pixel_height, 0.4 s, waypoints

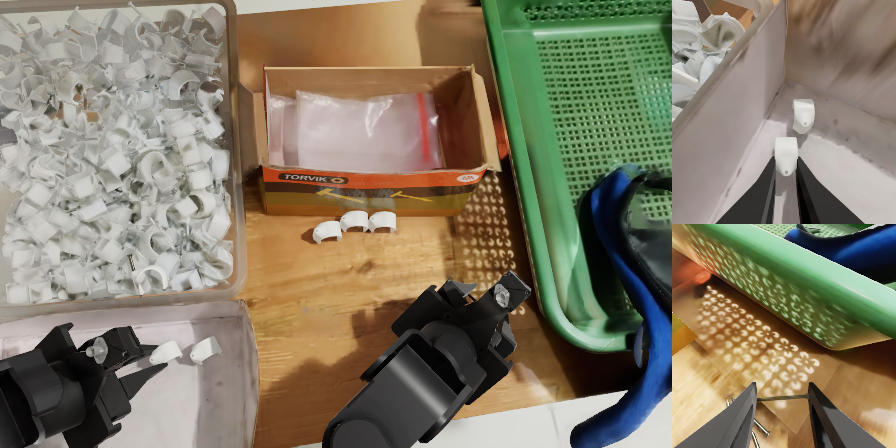R 215 687 132, 59 59 55, 69 -3 -72, 39. L -111 688 75, 65 66 38, 50 0 -87, 15. Camera 709, 9 95 30, 100 -9 0

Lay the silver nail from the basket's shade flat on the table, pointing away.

R474307026500480501496 L150362021500500500518
